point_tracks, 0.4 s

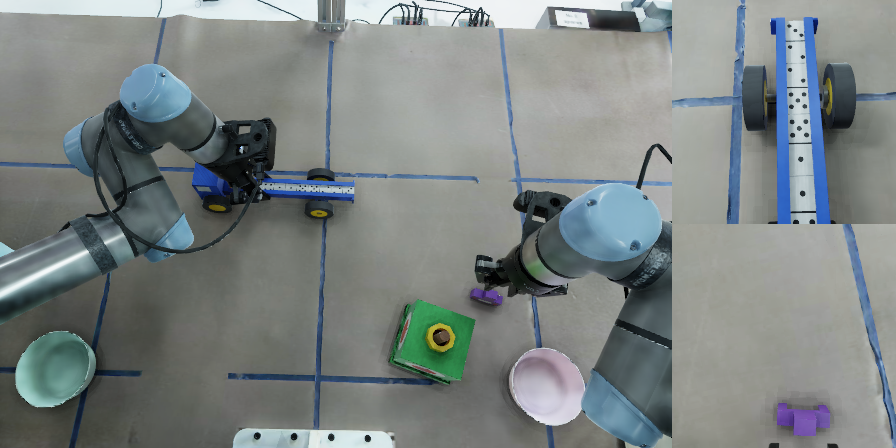R 272 103 720, -1 35 94, 97 24 -8, 35. L -139 -70 840, 33 33 88, -4 94 -34, 33. Camera 807, 1 -35 -94
0: (532.3, 268.2, 0.607)
1: (484.3, 282.2, 0.722)
2: (517.3, 290.7, 0.718)
10: (229.8, 158.8, 0.734)
11: (262.7, 200.4, 0.831)
12: (265.3, 175.1, 0.849)

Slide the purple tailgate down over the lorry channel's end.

0: (535.0, 271.9, 0.606)
1: (486.8, 284.7, 0.721)
2: (519.2, 294.5, 0.716)
10: (229.8, 158.7, 0.734)
11: (263.4, 192.3, 0.836)
12: (264.4, 182.8, 0.843)
